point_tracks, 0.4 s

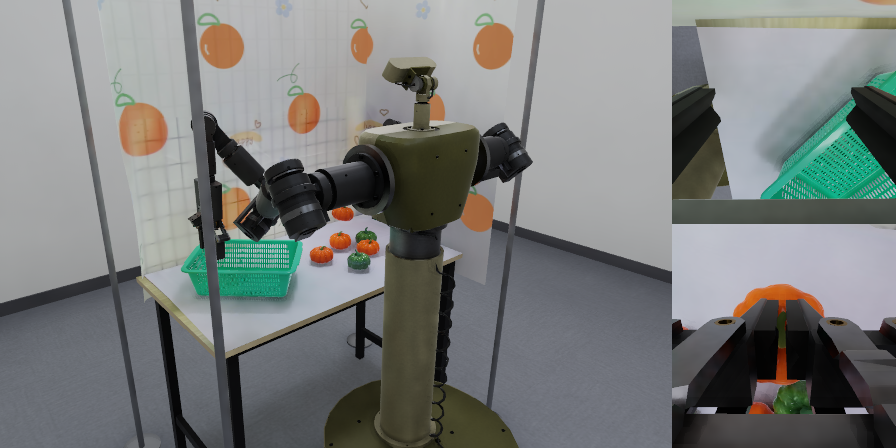R 29 -85 1942, -50 81 32, 45 -7 89, 4. L -333 80 1341, -2 94 33, -63 -27 73, 78. Camera 746, 0 -94 -34
0: (359.1, 176.5, 1.904)
1: (342.0, 202.4, 1.931)
2: (344.8, 202.2, 1.953)
10: (209.6, 211.3, 1.301)
11: (204.4, 248.2, 1.376)
12: (220.7, 259.6, 1.305)

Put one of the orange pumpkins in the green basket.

0: (334.9, 176.4, 1.852)
1: (314.9, 201.2, 1.874)
2: (316.2, 200.5, 1.894)
10: (209.5, 211.3, 1.301)
11: (204.3, 248.2, 1.376)
12: (220.5, 259.6, 1.305)
